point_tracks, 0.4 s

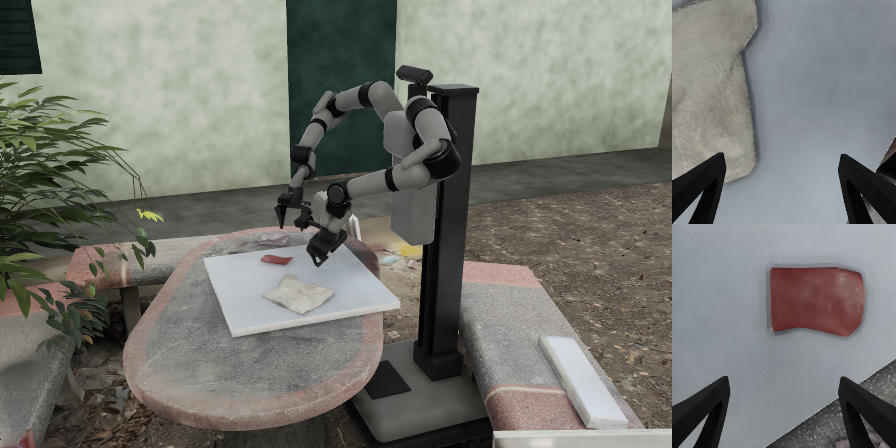R -149 9 2052, -10 99 2, -96 -10 26, 69. L -35 96 1803, -14 67 72, 56 -55 62, 70. Camera 839, 0 -94 -34
0: (295.5, 191.4, 2.050)
1: (304.4, 228.2, 2.040)
2: (279.5, 225.4, 2.064)
10: (329.6, 229.4, 1.716)
11: (332.9, 247.8, 1.831)
12: (315.5, 265.3, 1.776)

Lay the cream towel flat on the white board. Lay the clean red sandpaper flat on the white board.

0: (295.7, 191.1, 2.049)
1: (304.8, 227.9, 2.039)
2: (279.6, 225.2, 2.061)
10: (329.7, 229.4, 1.716)
11: (332.9, 247.8, 1.831)
12: (315.5, 265.4, 1.775)
